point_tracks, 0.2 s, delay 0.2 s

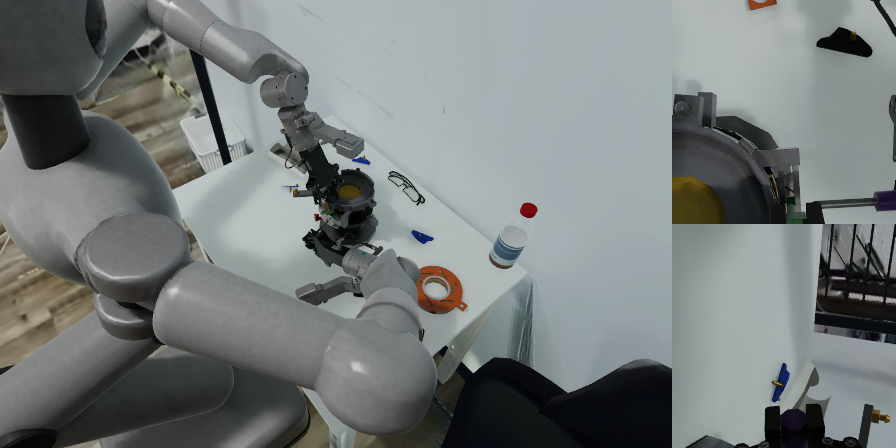R -59 42 950, -68 -25 69, -31 -76 -58, 14. L -9 -62 939, 38 77 52, -59 63 -51, 11. Camera 878, 0 -63 -78
0: (346.6, 258.4, 0.867)
1: (312.6, 247.4, 0.959)
2: (307.6, 236.8, 0.940)
10: (310.7, 151.2, 0.877)
11: (328.2, 200.6, 0.932)
12: (336.1, 192.5, 0.947)

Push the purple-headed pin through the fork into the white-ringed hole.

0: (346.6, 258.3, 0.867)
1: (311.7, 245.3, 0.955)
2: (308.7, 239.0, 0.944)
10: (311.3, 154.9, 0.883)
11: (329.8, 202.2, 0.942)
12: (334.9, 196.9, 0.952)
